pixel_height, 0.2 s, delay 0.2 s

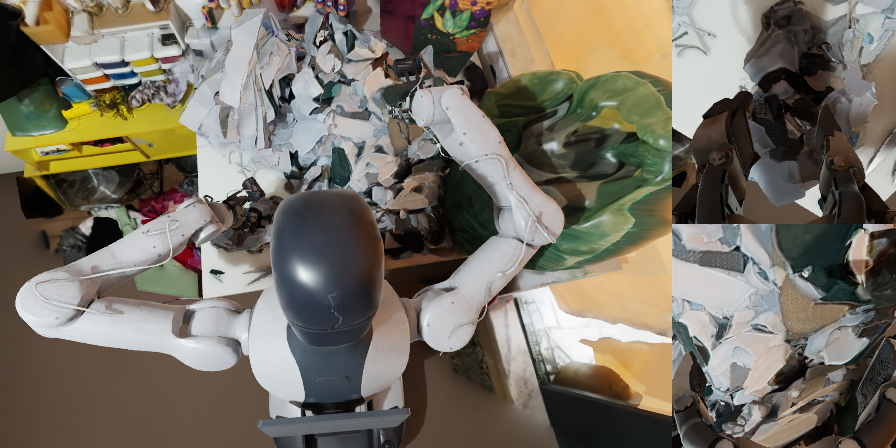R 189 812 595, -13 81 57, 98 2 20, 121. L -280 1008 364, 24 87 42, 60 21 -77, 44. Camera 1176, -1 95 30, 100 1 0

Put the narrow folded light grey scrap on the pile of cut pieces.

L291201154480454481502
